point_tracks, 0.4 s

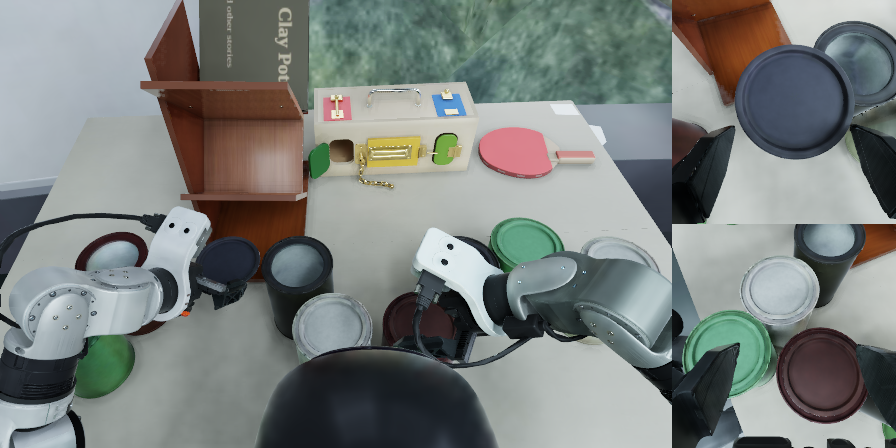R 88 102 518, -63 25 74, 42 -69 59, 80. L -156 66 600, 29 -3 96, 92 29 -27, 80. Camera 674, -3 -65 -76
0: (512.2, 301.8, 0.430)
1: (399.6, 353.0, 0.489)
2: (428.3, 281.2, 0.548)
10: (153.3, 290.2, 0.486)
11: (248.6, 288.0, 0.587)
12: (183.8, 263.0, 0.614)

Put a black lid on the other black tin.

0: (512.2, 301.7, 0.430)
1: (399.4, 353.4, 0.489)
2: (428.3, 280.9, 0.548)
10: (197.4, 285.5, 0.498)
11: (288.6, 291.5, 0.590)
12: (232.0, 260.9, 0.626)
